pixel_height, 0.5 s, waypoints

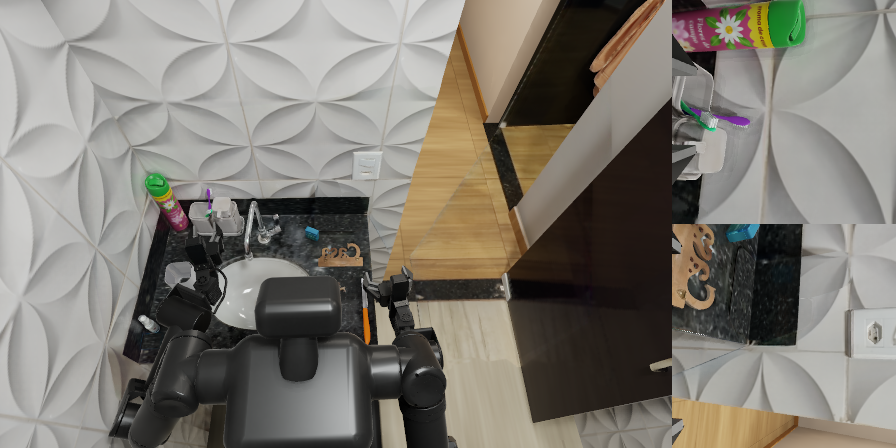R 167 1117 516, -17 28 95, 98 -2 19, 107. L -369 1043 605, -22 14 96, 97 0 23, 53. Camera 1223, 2 86 52, 100 -2 0

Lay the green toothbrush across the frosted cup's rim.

L210222180500499500484
